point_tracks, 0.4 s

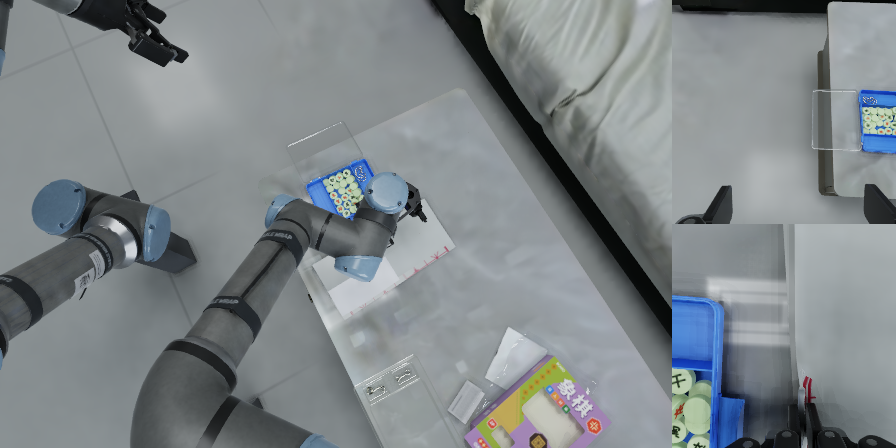R 90 17 983, 0 24 97, 52 83 -20, 9. L -271 -312 656, 42 -2 91, 50 84 -21, 88. Camera 984, 0 -24 -97
0: (376.5, 218.8, 0.866)
1: (368.6, 226.1, 0.986)
2: (374.7, 235.6, 0.980)
10: (106.5, 2.8, 0.547)
11: (187.9, 62.5, 0.644)
12: (161.8, 15.1, 0.667)

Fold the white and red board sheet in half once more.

0: (376.4, 218.6, 0.868)
1: (368.9, 226.8, 0.987)
2: (373.8, 234.4, 0.982)
